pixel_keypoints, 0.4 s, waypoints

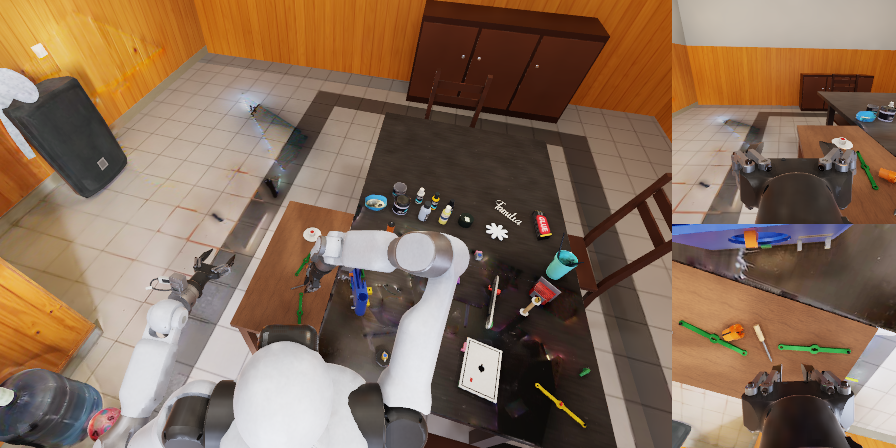R -110 229 1180, -37 56 74, 6 81 -58, 32. L -400 102 1168, 28 -55 78, 96 21 -20, 90. Camera 1162, 2 -63 -77

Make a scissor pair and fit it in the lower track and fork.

R468585499454601490463622493
